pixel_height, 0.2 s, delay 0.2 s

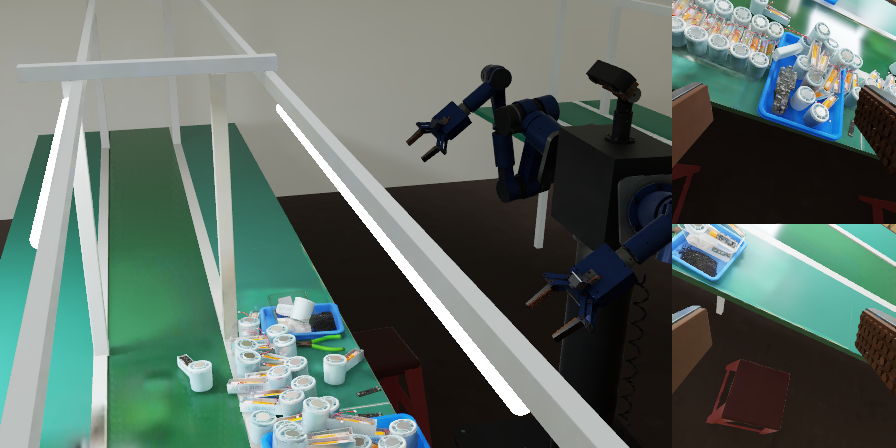R 234 696 2346, -76 63 -16, -47 -35 81, 75. L 374 718 1332, -77 62 -12, -40 -33 86, 75. Base. Camera 1104, 0 37 93, 100 0 0

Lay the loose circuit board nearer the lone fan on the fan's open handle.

R415152408 B519506484
